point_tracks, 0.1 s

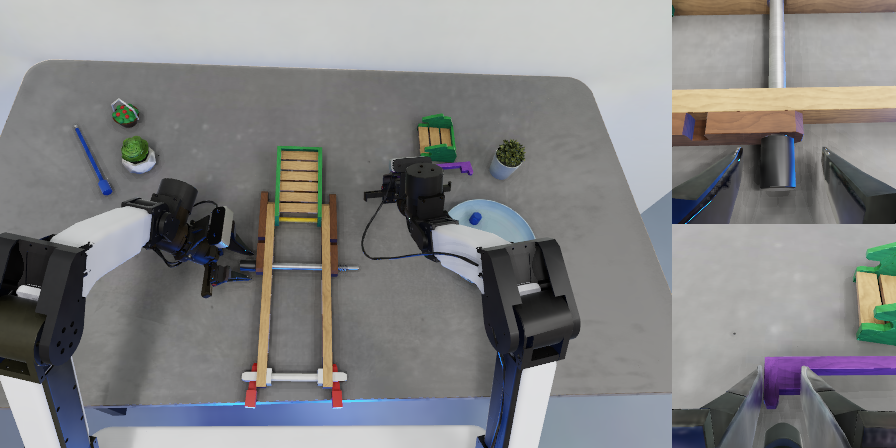R 128 -99 976, -14 -49 86, 99 -9 11, 22. L -170 77 884, 65 37 66, 1 87 -49, 49. Camera 842, 8 -48 -88
0: (414.4, 201.9, 0.873)
1: (388.2, 176.5, 0.974)
2: (408.2, 174.9, 0.979)
10: (189.9, 243.2, 0.804)
11: (243.4, 282.3, 0.867)
12: (246.6, 248.6, 0.900)

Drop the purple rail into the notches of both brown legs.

0: (414.9, 201.2, 0.871)
1: (394.1, 174.9, 0.973)
2: (403.6, 174.2, 0.975)
10: (189.8, 243.2, 0.804)
11: (243.3, 282.5, 0.867)
12: (246.6, 248.3, 0.901)
